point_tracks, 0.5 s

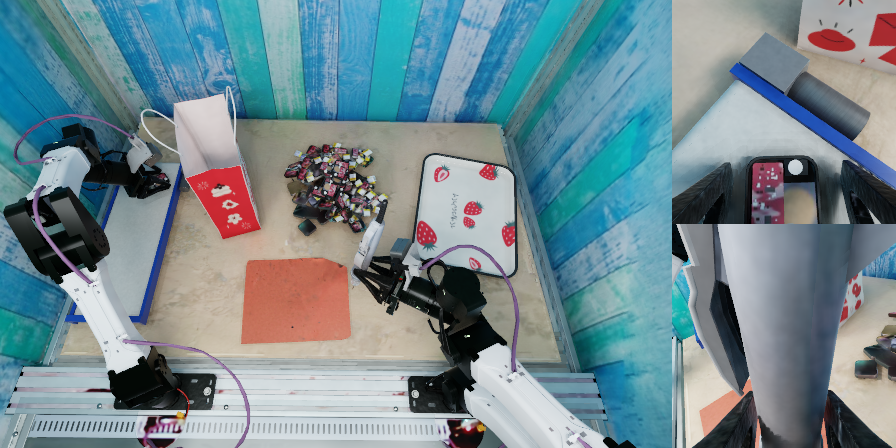R 52 83 691, -87 -39 30, 49 -63 61, 32. L -462 -120 948, 53 1 85, 60 70 -38, 58. Camera 839, 2 -47 -88
0: (422.0, 294.6, 0.655)
1: (357.1, 276.7, 0.675)
2: (369.0, 257.6, 0.707)
10: (112.9, 172.8, 0.846)
11: (167.2, 188.3, 0.933)
12: (155.1, 169.0, 0.962)

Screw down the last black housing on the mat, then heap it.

0: (422.0, 294.6, 0.655)
1: (360.9, 270.6, 0.685)
2: (365.4, 263.3, 0.697)
10: (112.5, 175.0, 0.849)
11: (165.4, 190.8, 0.939)
12: (153.7, 173.0, 0.967)
